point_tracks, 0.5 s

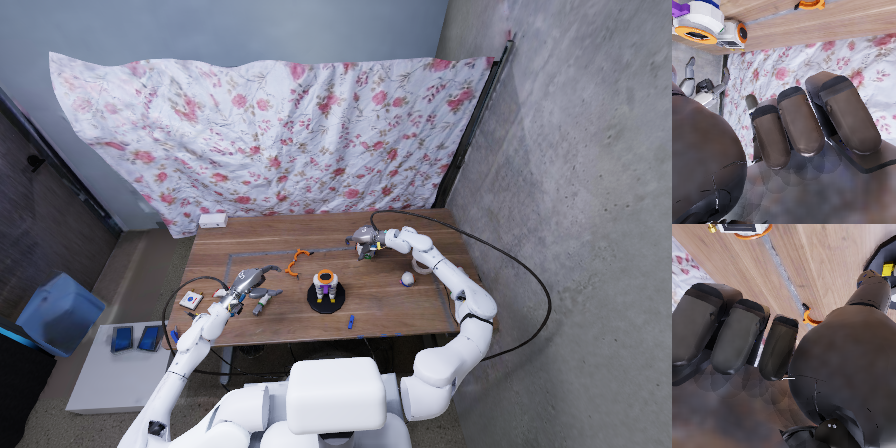R 91 118 1317, -14 58 80, 51 74 -45, 78, tips -55 -111 238, -57 -203 243, -20 -140 138, -1 -142 133, 16 -149 128. L -226 225 1132, 60 30 74, -16 -86 48, 71, tips -95 123 213, -96 209 218, -43 152 124, -25 150 119, -8 162 111. Camera 1284, 1 -65 -76
0: (361.6, 235.7, 1.221)
1: (350.4, 242.0, 1.339)
2: (362.0, 258.9, 1.295)
3: (-0.055, -0.111, 0.238)
4: (-0.057, -0.203, 0.243)
5: (-0.020, -0.140, 0.138)
6: (-0.001, -0.142, 0.133)
7: (0.016, -0.149, 0.128)
10: (252.3, 276.9, 1.044)
11: (276.9, 271.1, 1.154)
12: (278.3, 293.6, 1.110)
13: (-0.095, 0.123, 0.213)
14: (-0.096, 0.209, 0.218)
15: (-0.043, 0.152, 0.124)
16: (-0.025, 0.150, 0.119)
17: (-0.008, 0.162, 0.111)

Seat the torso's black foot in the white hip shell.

0: (368.6, 230.5, 1.259)
1: (358.0, 235.6, 1.384)
2: (366.3, 255.6, 1.324)
3: (-0.057, -0.106, 0.237)
4: (-0.061, -0.210, 0.242)
10: (252.3, 276.8, 1.044)
11: (276.9, 270.8, 1.155)
12: (278.3, 293.9, 1.110)
14: (-0.096, 0.208, 0.218)
